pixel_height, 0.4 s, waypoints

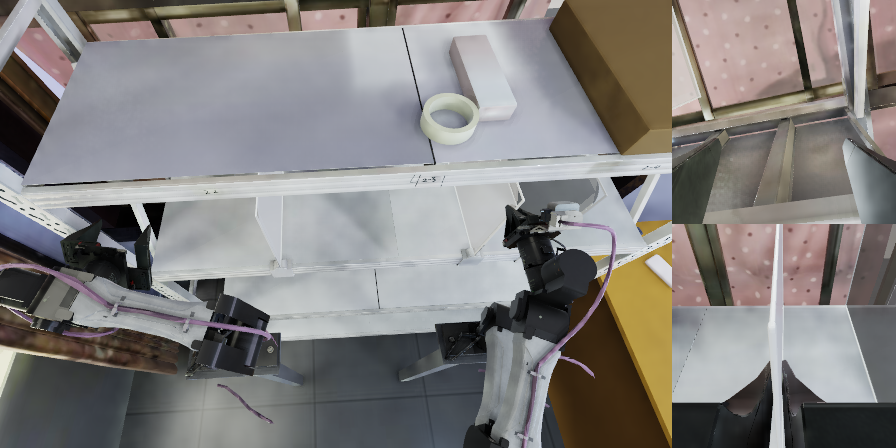R 367 634 368, -6 -6 100, 100 0 6, 5. L -431 582 297, -10 54 83, -98 -21 2, 87. Camera 884, -2 88 47, 100 2 0

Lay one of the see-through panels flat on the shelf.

R516202271501501500496 L147229277493515538495
